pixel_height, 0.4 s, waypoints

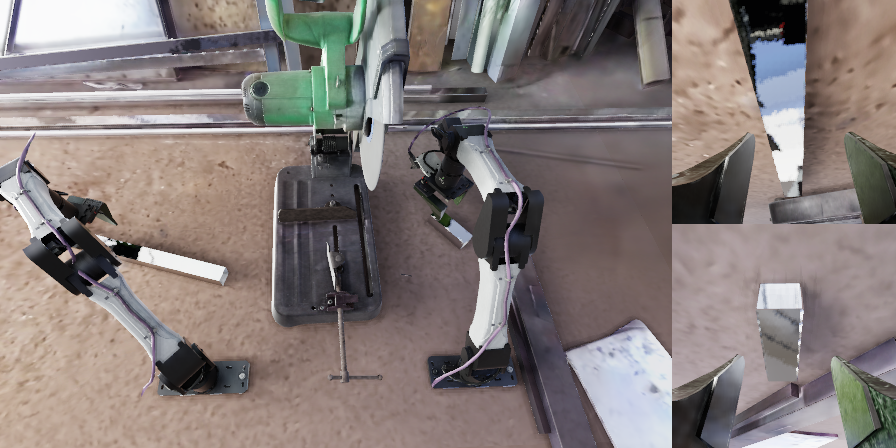R 313 832 537, -1 100 2, 76 0 65, 72. L -591 833 446, 6 100 6, 26 -7 96, 73. Camera 910, 1 86 50, 100 -1 0

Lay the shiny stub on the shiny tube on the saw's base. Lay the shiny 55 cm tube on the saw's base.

R447210078496498498499 L103239076495498496499
